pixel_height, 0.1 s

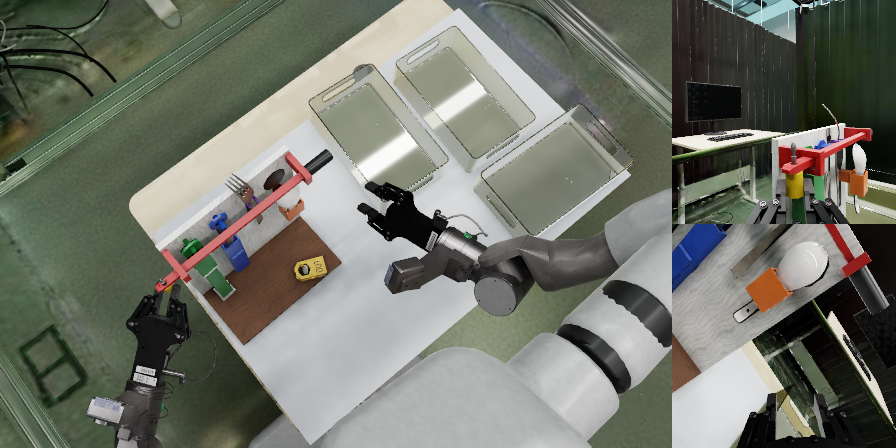R 56 1011 368, -78 20 59, 24 -78 58, 35. L -243 925 196, 23 -35 91, 97 -1 -25, 15. Camera 1206, 0 95 31, 100 0 0

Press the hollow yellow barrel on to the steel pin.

R380206163483507502501 L168290281500500500485
